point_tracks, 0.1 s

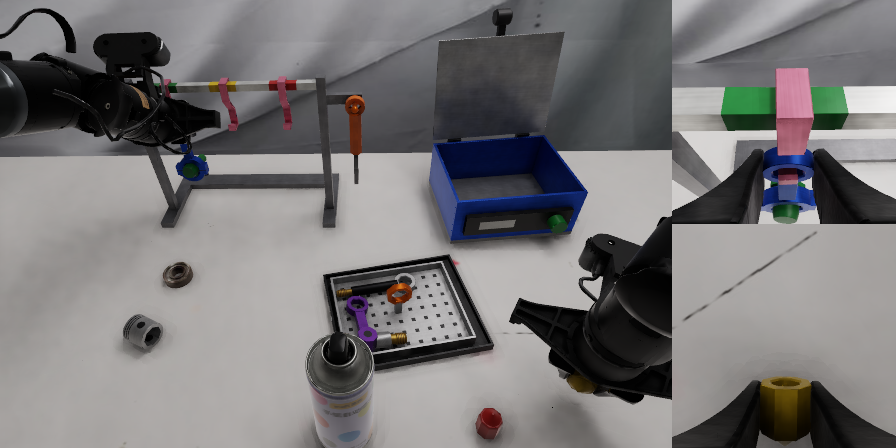R 253 152 455, 18 56 81, 81 37 -44, 25. L -224 -137 631, 7 -9 99, 100 -1 -7, 28. Camera 480, -5 -73 -68
0: (625.2, 329.5, 0.358)
1: (561.8, 362.0, 0.465)
2: (609.2, 385.4, 0.445)
10: (133.5, 113.8, 0.512)
11: (194.1, 126.7, 0.629)
12: (161.3, 127.4, 0.632)

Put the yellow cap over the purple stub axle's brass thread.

0: (624.8, 326.9, 0.356)
1: (567.3, 362.5, 0.461)
2: (603.9, 380.2, 0.445)
10: (133.5, 113.9, 0.512)
11: (190.4, 126.7, 0.629)
12: (165.0, 127.2, 0.632)
